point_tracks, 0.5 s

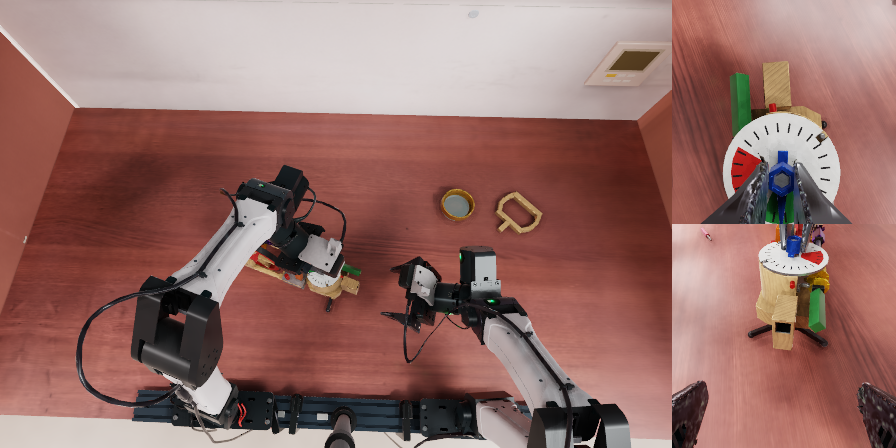R 114 139 824, -83 -1 55, 25 -90 36, 90. L -30 89 826, 48 55 69, -46 82 -34, 14. Camera 934, -1 -38 -93
0: (449.6, 298.5, 0.758)
1: (386.0, 318.1, 0.804)
2: (396.9, 266.8, 0.844)
10: (288.6, 236.6, 0.744)
11: (317.4, 274.5, 0.820)
12: (325.2, 260.4, 0.832)

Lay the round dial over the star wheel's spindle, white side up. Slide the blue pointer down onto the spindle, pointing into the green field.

0: (449.5, 298.4, 0.758)
1: (385.9, 318.3, 0.804)
2: (396.9, 266.4, 0.844)
10: (289.7, 236.6, 0.744)
11: (320.9, 271.8, 0.821)
12: (325.6, 263.5, 0.828)
